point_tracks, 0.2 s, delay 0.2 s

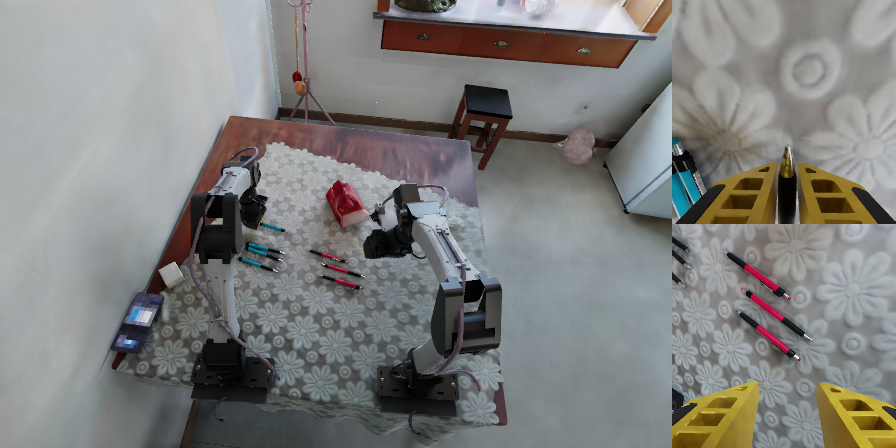R 106 76 945, -41 39 82, 90 0 45, 36. L -257 -3 1140, -1 56 83, 31 -79 54, 10. Camera 968, 3 -57 -82
0: (401.1, 236.3, 0.846)
1: (366.9, 253.1, 0.932)
2: (384.6, 252.3, 0.957)
10: (248.9, 200.2, 1.041)
11: (258.0, 219.6, 1.148)
12: (254.0, 226.9, 1.132)

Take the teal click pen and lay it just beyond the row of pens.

0: (400.5, 237.0, 0.846)
1: (366.4, 254.4, 0.932)
2: (384.3, 253.5, 0.957)
10: (249.4, 204.1, 1.051)
11: (257.2, 225.0, 1.154)
12: (254.8, 229.8, 1.143)
